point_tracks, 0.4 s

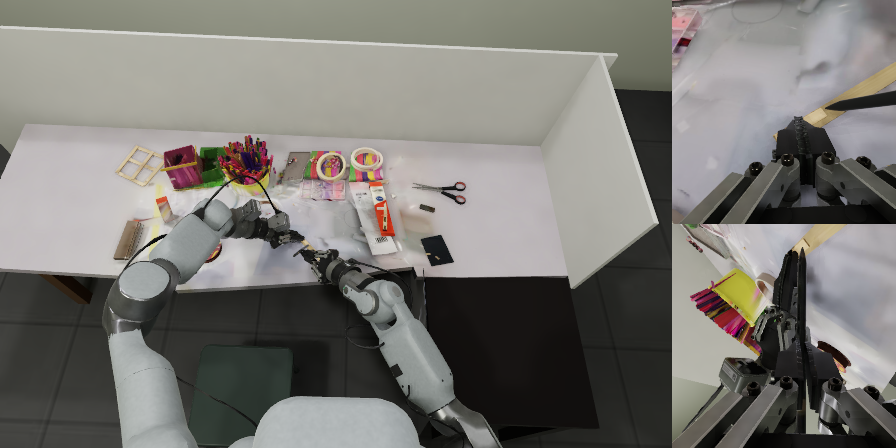R -88 74 1266, -67 -32 67, -29 94 17, 7. L -99 42 1367, 68 20 71, 23 86 -46, 0. Camera 1233, 2 -48 -88
0: (333.0, 269.1, 1.186)
1: (304.5, 246.8, 1.263)
2: (301.7, 256.4, 1.268)
10: (269.5, 230.8, 1.282)
11: (302.4, 241.6, 1.363)
12: (301.1, 235.5, 1.372)

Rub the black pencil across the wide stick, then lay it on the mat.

0: (334.3, 270.5, 1.192)
1: (305.6, 249.7, 1.271)
2: (303.6, 256.6, 1.274)
10: (269.4, 232.3, 1.284)
11: (302.0, 243.4, 1.365)
12: (300.6, 237.4, 1.374)
